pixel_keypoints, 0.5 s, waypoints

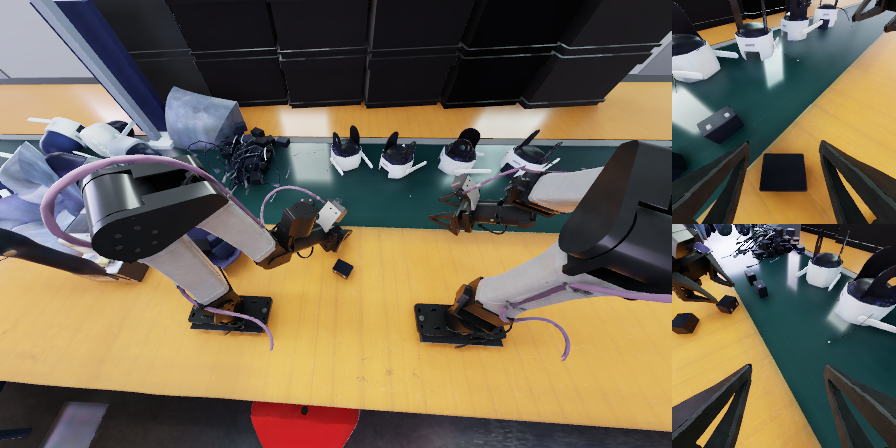R 292 -43 591, -70 -12 71, 56 -70 44, 72. L 14 3 632, 69 -23 69, 65 63 -43, 70. Camera 594, -3 -55 -84

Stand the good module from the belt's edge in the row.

R654482499595496496608461502 L482493455511523497491491503
